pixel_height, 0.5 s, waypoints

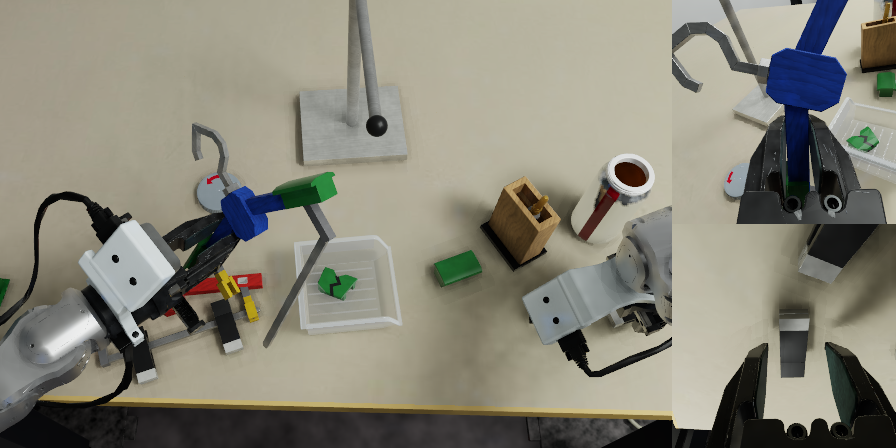R 299 646 244, 23 97 8, -30 -1 96, 37. L -94 528 271, 74 11 67, 64 22 -74, 14. Camera 670, 0 89 46, 100 0 0

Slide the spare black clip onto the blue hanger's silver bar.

R633309014500500499463 L228229141500500500486
